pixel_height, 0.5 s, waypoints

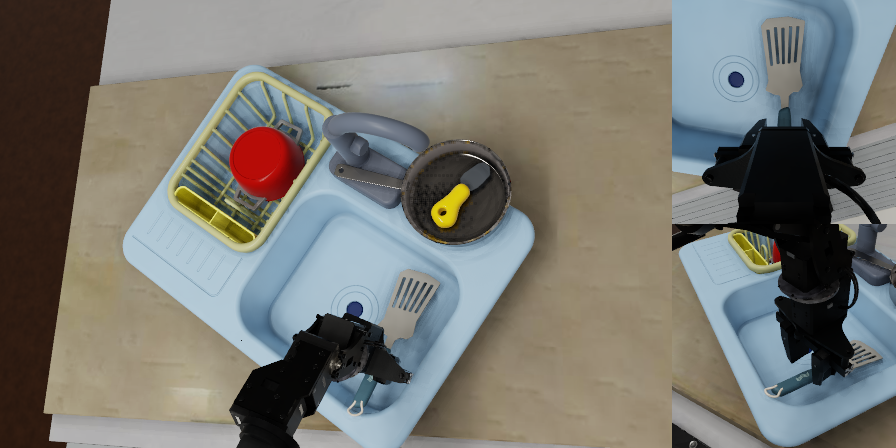R -190 715 56, 1 100 1, 91 0 -41, 35. Camera 799, -29 92 26, 95 31 0

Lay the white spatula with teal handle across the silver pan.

R378362066499500500499
